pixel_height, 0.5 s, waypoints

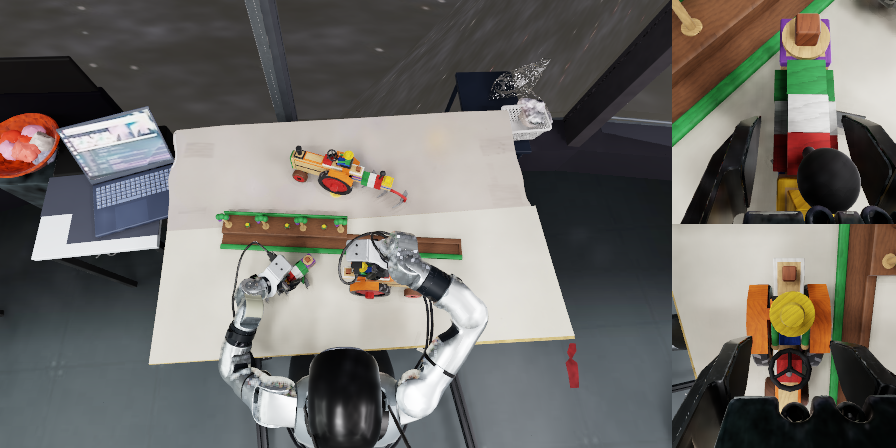R 69 830 220, -31 95 2, 7 0 100, 53. L -141 961 233, 54 70 46, 65 0 -76, 52. Camera 1031, -2 93 37, 100 2 0

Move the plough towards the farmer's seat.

R364269168500500499499 L294273067499500500501
